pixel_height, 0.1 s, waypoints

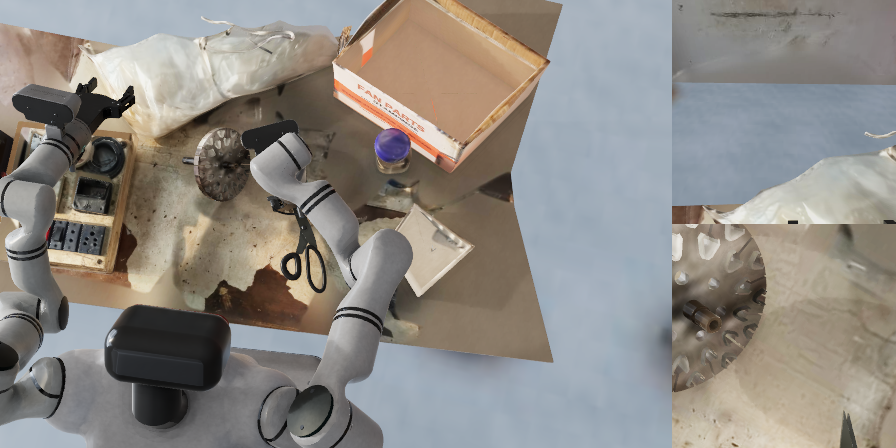R -99 1391 304, -1 100 -1, 96 1 29, 21. L -429 1255 489, 19 61 77, 97 0 -24, 64. Camera 1462, -2 98 19, 100 2 0

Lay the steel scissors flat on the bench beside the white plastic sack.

R303201066500518500479
